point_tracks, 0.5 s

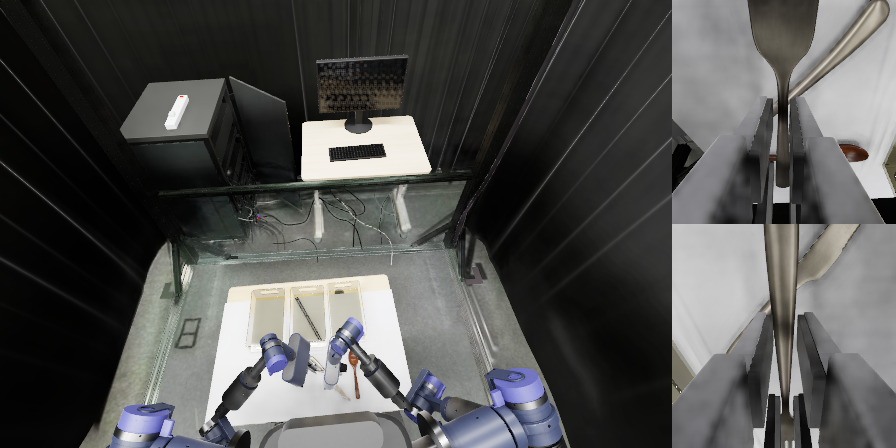R -26 566 1183, -11 62 78, -13 76 -63, 12. L -88 564 1190, 41 61 68, 12 -77 63, 9. Camera 1354, -3 -64 -77
0: (332.4, 363.1, 1.089)
1: (329.8, 367.2, 1.193)
2: (328.5, 376.0, 1.173)
10: (298.1, 360.3, 1.109)
11: (313.9, 366.1, 1.199)
12: (312.7, 374.0, 1.181)

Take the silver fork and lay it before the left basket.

0: (332.6, 362.1, 1.082)
1: (330.3, 364.2, 1.190)
2: (328.4, 377.3, 1.161)
10: (298.1, 360.4, 1.109)
11: (313.8, 367.4, 1.196)
12: (313.0, 373.0, 1.183)
